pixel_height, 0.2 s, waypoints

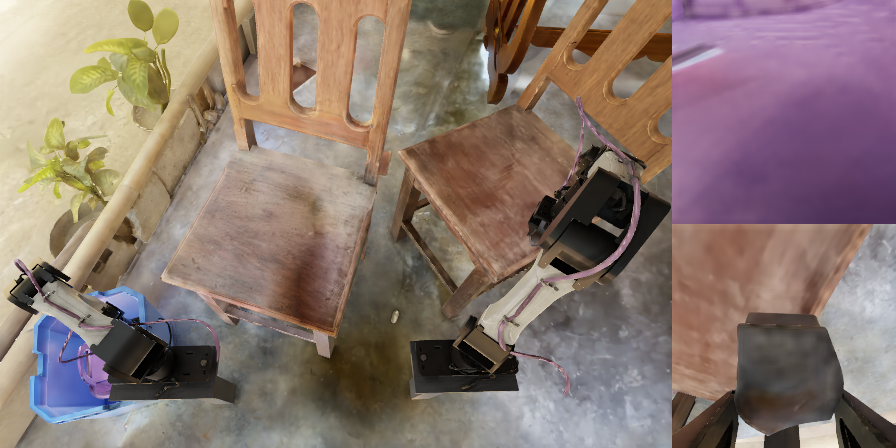R 463 793 391, -6 99 -8, 81 0 -59, 49. L -575 1249 259, 16 99 -2, -26 6 96, 15. Camera 1367, 0 88 47, 100 0 0

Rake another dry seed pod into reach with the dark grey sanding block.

R552257572497506502495 L144335150502500503499
